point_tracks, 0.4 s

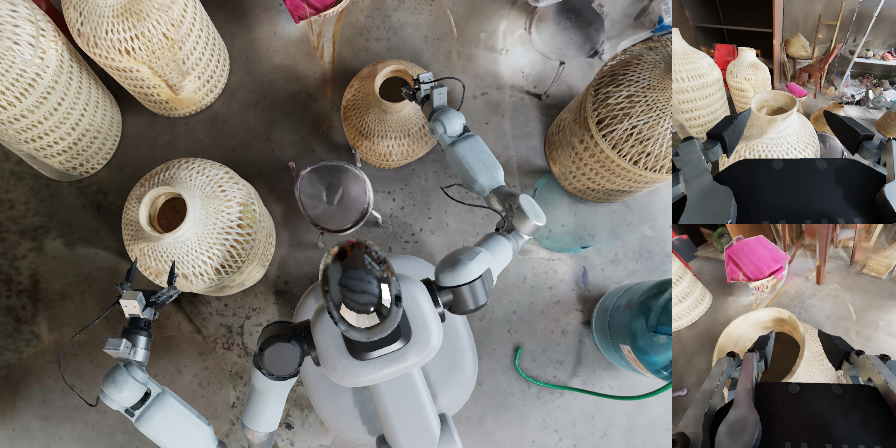R 248 -482 1762, -25 -66 71, 96 -25 11, 57. L -437 86 1289, 9 -90 42, 99 5 -11, 92. Camera 1963, -7 -16 -98
0: (424.6, 95.9, 1.677)
1: (400.1, 80.6, 1.758)
2: (422.2, 75.4, 1.766)
10: (143.1, 307.7, 1.238)
11: (177.5, 260.9, 1.283)
12: (133.0, 258.3, 1.295)

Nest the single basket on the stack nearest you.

0: (423.1, 94.2, 1.697)
1: (398.9, 79.2, 1.778)
2: (420.9, 74.0, 1.786)
